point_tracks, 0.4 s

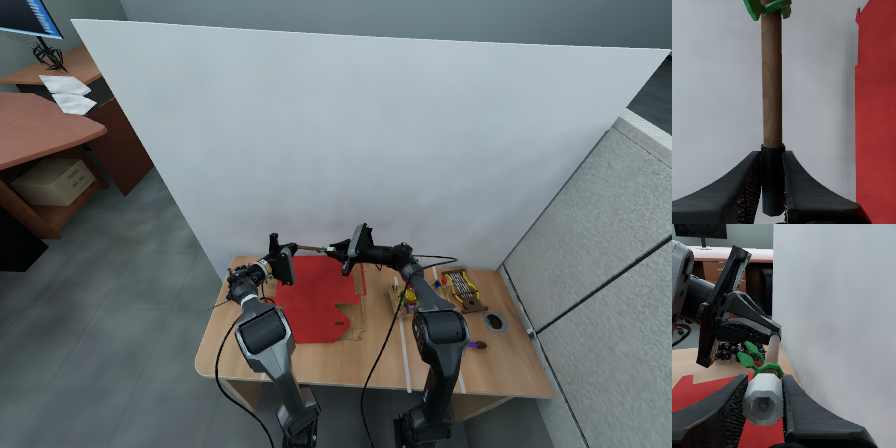R -14 84 871, -92 -6 40, 31 -72 62, 23. L -146 80 922, 52 -38 77, 11 92 39, 15. Camera 924, 3 -69 -72
0: (367.8, 254.0, 0.824)
1: (329.5, 255.5, 0.858)
2: (333.8, 245.1, 0.884)
10: (267.8, 265.5, 0.830)
11: (293.7, 252.3, 0.929)
12: (292.0, 243.1, 0.915)

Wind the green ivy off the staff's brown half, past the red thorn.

0: (368.0, 254.9, 0.824)
1: (330.4, 255.0, 0.863)
2: (333.5, 247.5, 0.882)
10: (268.1, 265.3, 0.830)
11: (293.7, 250.2, 0.926)
12: (292.7, 245.0, 0.918)
